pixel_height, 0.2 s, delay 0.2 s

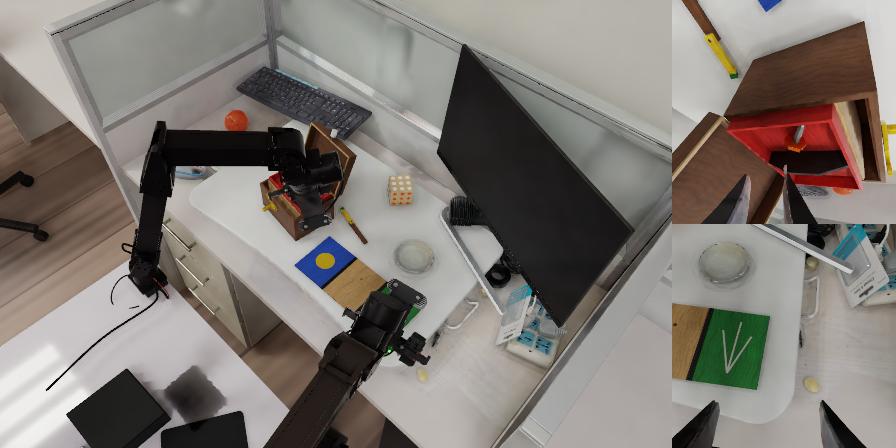R 120 911 447, 42 71 56, 80 0 -60, 62. L -55 923 805, 10 86 50, -95 23 -21, 23. Camera 1063, 0 79 61, 100 0 0

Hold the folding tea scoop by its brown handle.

R398328152500500500501 L329195149466496445501
